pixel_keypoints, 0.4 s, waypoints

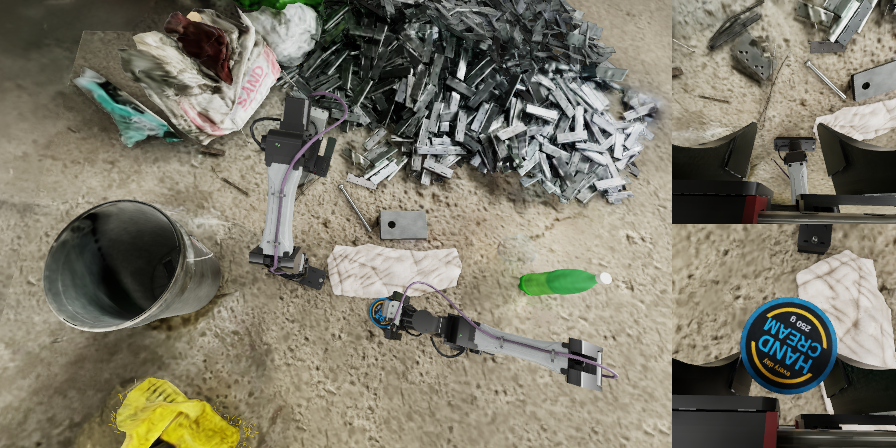R 152 284 924, -81 -4 59, 24 -93 26, 83. L -79 -168 808, 15 -20 97, 94 33 -7, 87. Camera 1058, 2 -26 -97

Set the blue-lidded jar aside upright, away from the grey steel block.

R579660520541666515542636503 L460410500
